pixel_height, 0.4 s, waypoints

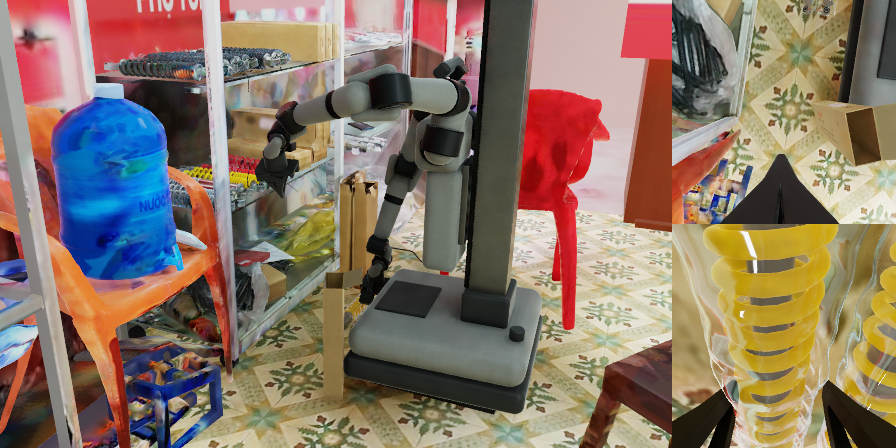R 148 1034 2035, 11 97 23, -91 0 42, 53. L -142 512 1636, 11 93 35, 96 -1 -27, 0. Camera 1071, 0 34 94, 100 0 0

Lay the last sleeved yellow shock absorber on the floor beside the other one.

R379303036500500500500 L303249432529494497500
